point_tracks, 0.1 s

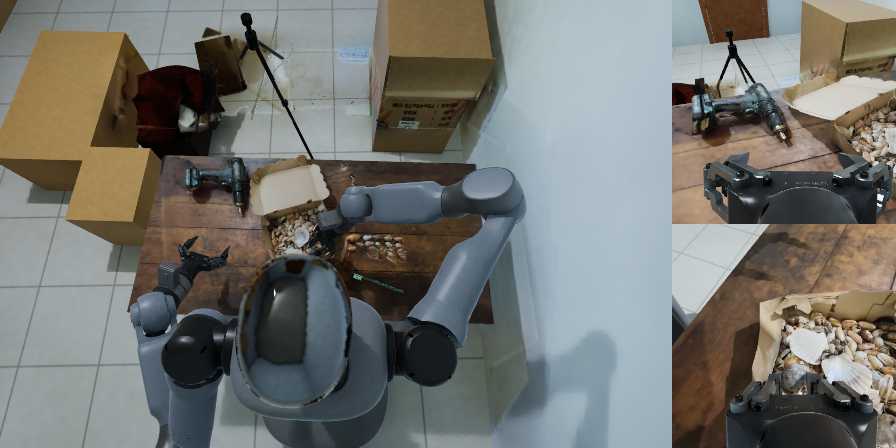R -79 92 1183, -47 49 73, -41 -86 31, 28. L -375 52 1105, 22 -54 81, 96 28 -7, 103. Camera 1211, 0 -34 -94
0: (328.5, 234.7, 1.095)
1: (314.9, 258.3, 1.175)
2: (309.2, 245.5, 1.190)
10: (192.9, 265.8, 1.007)
11: (232.8, 246.7, 1.100)
12: (195.5, 235.3, 1.109)

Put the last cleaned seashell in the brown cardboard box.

0: (325.3, 238.5, 1.114)
1: (310.4, 257.7, 1.199)
2: (308.1, 252.4, 1.206)
